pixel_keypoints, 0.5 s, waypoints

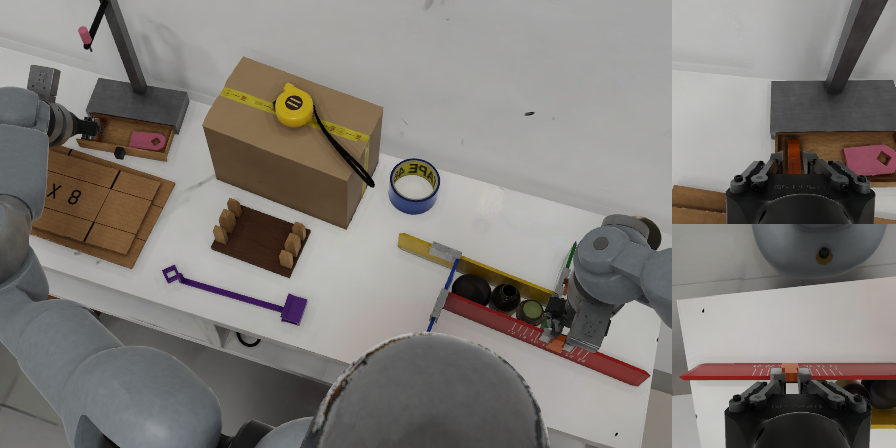R 350 179 1267, 0 44 90, -91 -37 18, 14. L -449 -182 1510, 11 -9 99, 98 18 -9, 24. Camera 1300, 0 -44 -90

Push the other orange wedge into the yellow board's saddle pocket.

R743632500729674501716667499 L236352508276359508252352508
